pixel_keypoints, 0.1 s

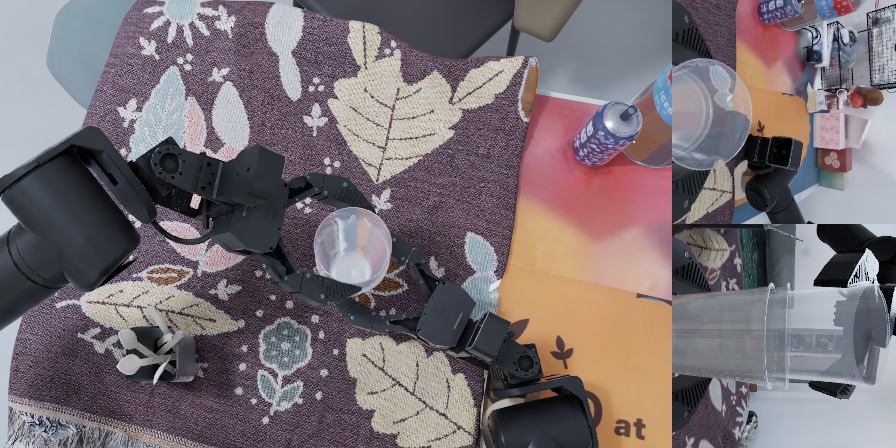R 11 53 848, -88 -46 12, 48 -86 20, 72. L 32 32 735, 83 29 47, -19 95 -25, 85. Camera 923, 0 -25 -97

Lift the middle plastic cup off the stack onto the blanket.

R589625502493604503523519503 L437496501520604501536482499
